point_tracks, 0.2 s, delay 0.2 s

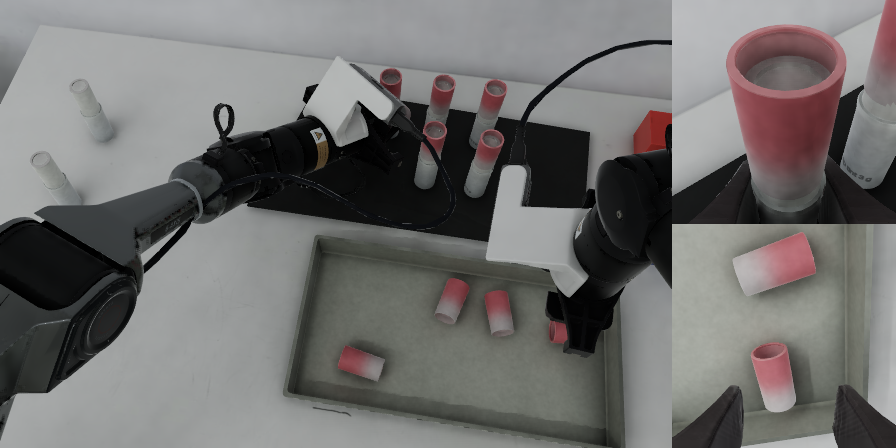R 218 67 624, 5 39 92, 25 -90 36, 38. L 64 -132 800, 69 -34 64, 67 64 -38, 23. Camera 681, 0 -47 -88
0: (610.0, 250.2, 0.513)
1: (564.1, 323.8, 0.613)
2: (571.7, 266.4, 0.634)
10: (318.6, 140.9, 0.724)
11: (401.5, 125.1, 0.792)
12: (376.6, 104.4, 0.808)

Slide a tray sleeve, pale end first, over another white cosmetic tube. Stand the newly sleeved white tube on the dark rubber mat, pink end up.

0: (598.3, 258.4, 0.545)
1: (578.8, 339.7, 0.635)
2: (572.8, 283.5, 0.662)
10: (318.1, 140.2, 0.722)
11: (395.5, 121.5, 0.795)
12: (377.5, 106.6, 0.806)
